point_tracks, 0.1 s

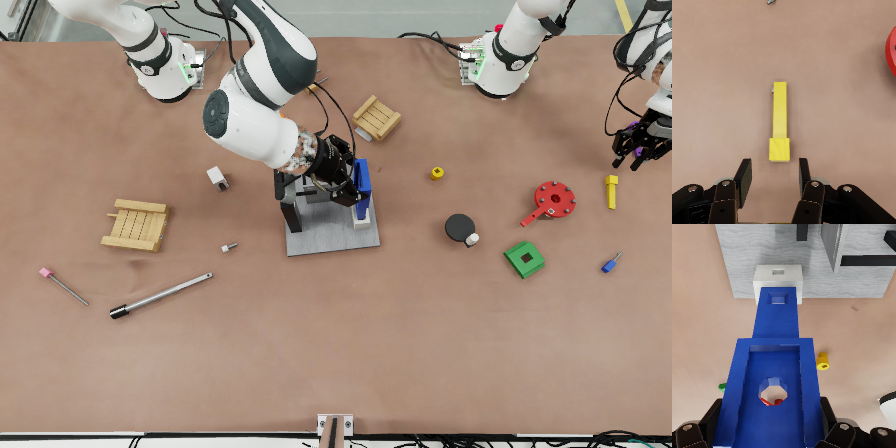R 56 -94 775, 66 20 73, -11 -93 36, 77. L 788 -161 967, -6 70 71, -98 -18 9, 44. Camera 932, -2 -34 -94
0: (324.4, 162.8, 0.688)
1: (365.0, 201.0, 0.758)
2: (358.8, 161.6, 0.793)
10: (656.8, 125.3, 0.882)
11: (613.2, 162.8, 0.970)
12: (638.0, 166.7, 0.965)

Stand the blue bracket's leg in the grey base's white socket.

0: (325.3, 164.8, 0.693)
1: (364.3, 194.1, 0.770)
2: (360.7, 171.0, 0.790)
10: (656.8, 125.2, 0.882)
11: (613.3, 162.8, 0.970)
12: (638.0, 166.7, 0.965)
